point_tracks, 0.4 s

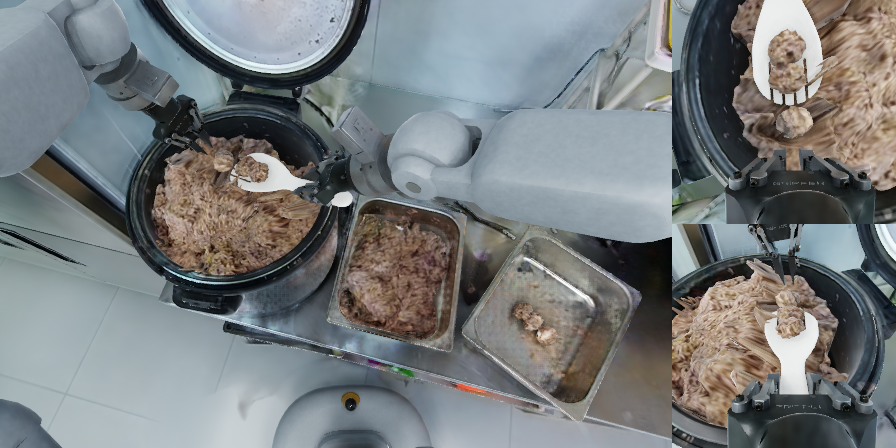R -65 -71 660, -59 2 81, 47 -80 36, 32. L -256 -149 722, 20 30 93, -50 85 -16, 16. Camera 876, 0 -40 -91
0: (340.0, 176.6, 0.564)
1: (292.9, 196.0, 0.651)
2: (307.3, 174.2, 0.670)
10: (168.7, 113.4, 0.610)
11: (201.9, 156.1, 0.719)
12: (211.9, 141.2, 0.725)

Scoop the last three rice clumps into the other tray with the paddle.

0: (340.3, 178.3, 0.568)
1: (297.8, 190.4, 0.661)
2: (303.3, 181.9, 0.668)
10: (170.7, 117.1, 0.617)
11: (203.0, 159.0, 0.726)
12: (213.0, 144.2, 0.732)
